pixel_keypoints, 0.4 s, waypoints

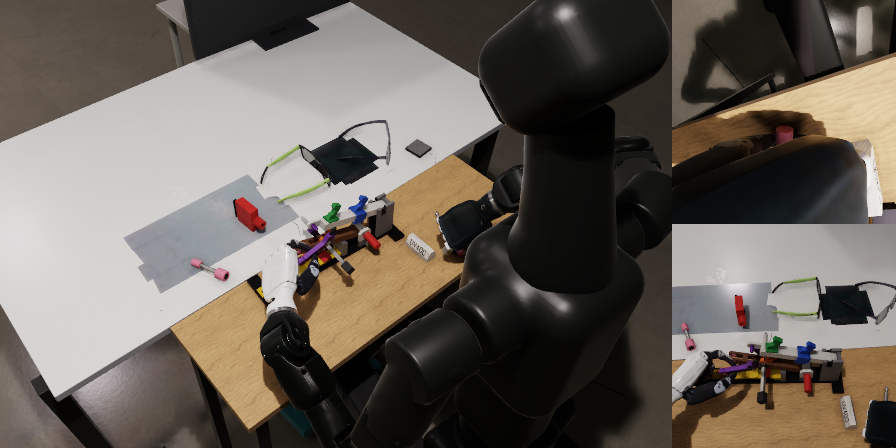R 265 57 1369, 13 61 78, -93 34 -11, 15, tips -31 89 169, -32 130 175, -33 99 117, -52 101 114, -69 103 109. L -45 56 1234, 53 -29 80, -59 -80 11, 10, tips -7 94 171, -7 129 182, 6 98 122, 25 101 123, 44 103 122. Camera 1054, 0 -68 -74

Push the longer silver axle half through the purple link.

R623488500627538499618542501t500500500m500500500 L437568506471531505477543506t500500500i500500500
